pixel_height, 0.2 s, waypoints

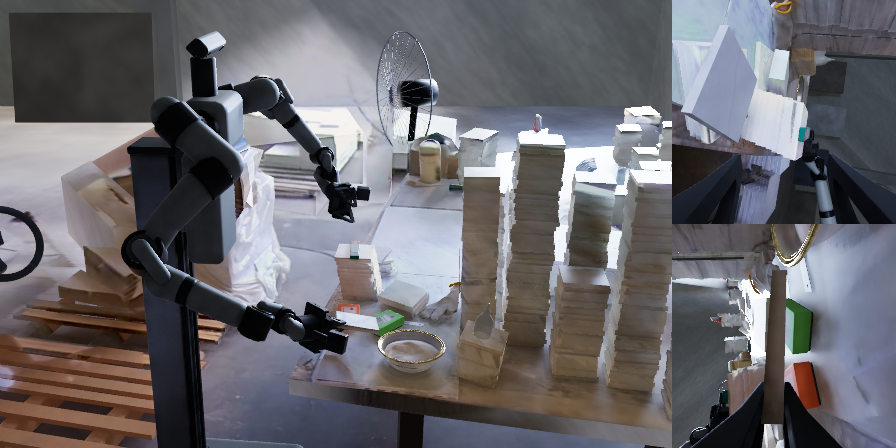R 11 806 1532, 73 26 63, -20 97 -17, 10. L 49 739 2126, 45 27 -85, 13 -96 -23, 54. Camera 881, 0 34 94, 100 0 0

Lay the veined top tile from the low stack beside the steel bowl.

R333333064503501498490 L352212143499499499501
